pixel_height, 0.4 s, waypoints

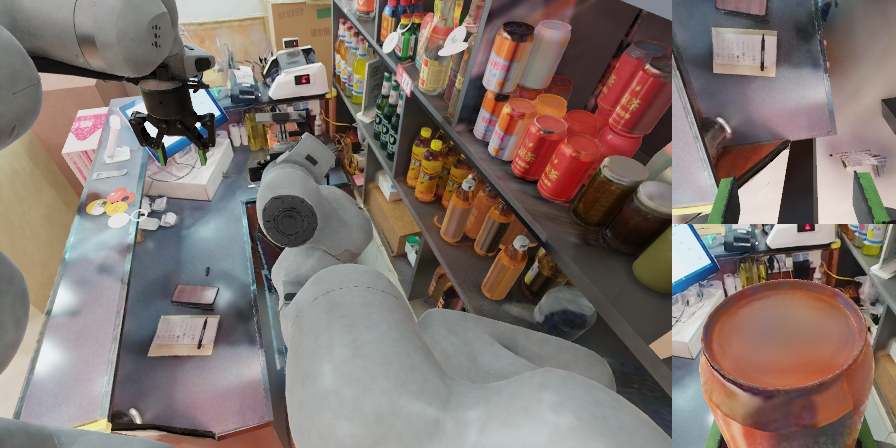R -102 473 616, -13 40 90, 99 -2 15, 64. L -297 444 576, -9 100 2, 99 9 11, 68. Camera 1144, 0 74 67, 100 0 0

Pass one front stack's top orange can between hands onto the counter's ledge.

R278153681503498502481 L199098806498493490519
